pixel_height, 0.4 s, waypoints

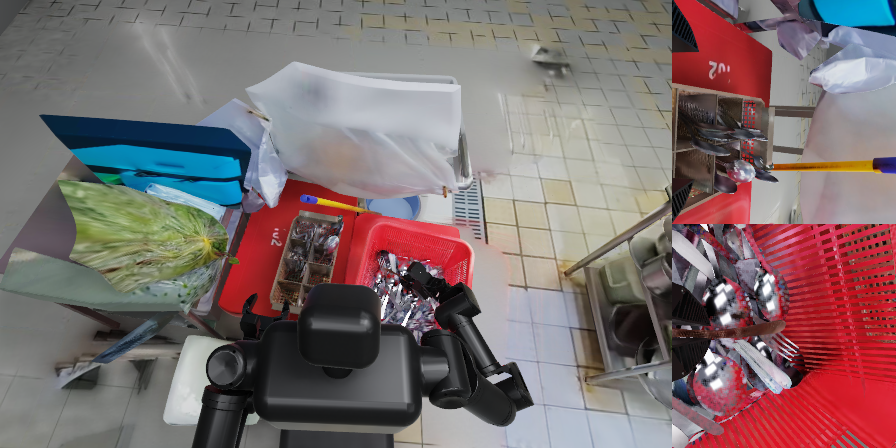R 265 1305 494, -43 78 46, 62 -11 77, 9. L -207 1136 382, 19 28 94, 98 -2 -19, 94. Camera 1386, 0 87 50, 100 0 0

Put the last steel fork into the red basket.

R405281079500500500522
